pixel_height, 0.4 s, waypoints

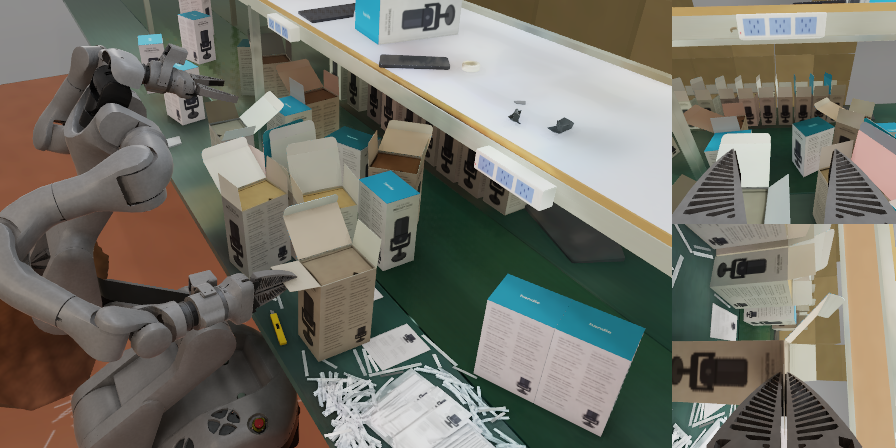R -101 833 1007, 76 16 64, 13 -99 8, 2. L -322 670 1678, 83 37 42, 44 3 -90, 119. Base. Camera 1078, 0 56 83, 100 0 0

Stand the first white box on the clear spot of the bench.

R289278247501500500540 B500500500
